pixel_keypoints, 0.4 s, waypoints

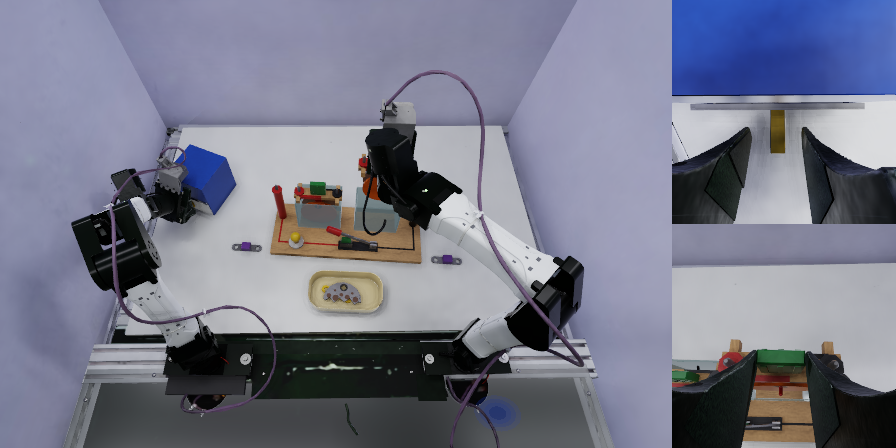R 114 -157 816, 7 -66 74, 100 4 -5, 40. L -432 -49 1069, 29 -28 91, 92 36 -19, 43. Camera 942, 0 -50 -86

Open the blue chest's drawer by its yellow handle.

R554440498541392497562392498 L321490499363482498342468500
